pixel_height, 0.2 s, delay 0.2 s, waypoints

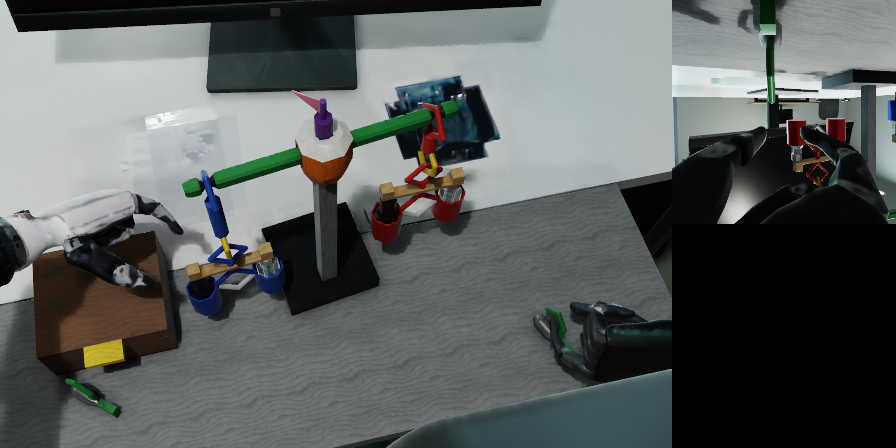R 262 780 304, -54 38 75, -81 -1 -58, 25, tips 3 88 173, 5 137 185, -7 91 119, -27 92 121, -46 95 119. L -196 726 354, 67 69 -28, 39 -1 92, 58, tips 13 92 166, 16 172 169, 22 103 108, 41 105 108, 58 110 104. Camera 868, 0 88 48, 100 0 0

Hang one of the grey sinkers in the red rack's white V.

R591370032491504493499 L161257142499500500506t500501500i500499500
